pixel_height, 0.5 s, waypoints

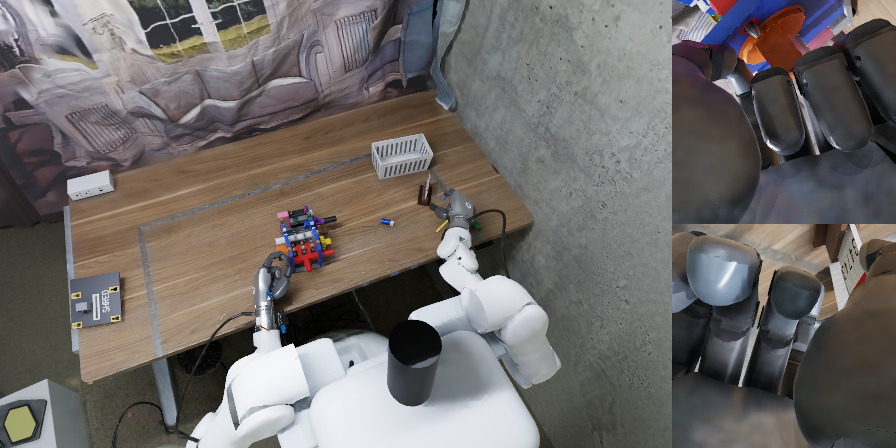R 331 1152 848, -36 76 54, -82 2 -57, 32, tips -50 -144 232, -48 -185 231, -8 -128 156, 13 -124 144, 20 -139 139. L -141 1141 635, 69 6 72, -72 1 69, 0, tips -43 167 216, -45 171 217, -16 144 139, 0 148 130, 17 150 127. Camera 1238, 0 83 55, 100 0 0

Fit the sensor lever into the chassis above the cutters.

R484227070497537474502t500500500i500500500m500500500 L288258097500500500500t500500500r500500500l500500500
